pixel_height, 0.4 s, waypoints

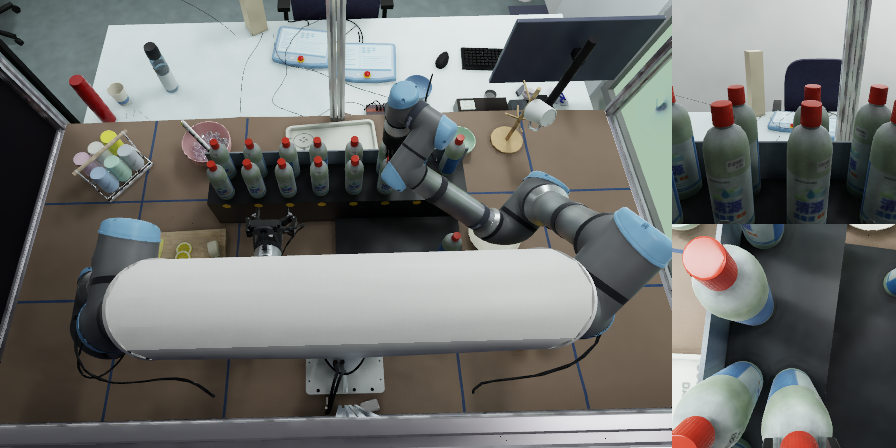R 162 1134 696, 0 100 -1, 14 0 -99, 39. L -207 1156 538, -2 35 94, 100 0 2, 87. Camera 1496, -1 92 39, 100 1 0

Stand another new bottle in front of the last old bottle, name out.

R391159373500500500519 L273209340500500500501
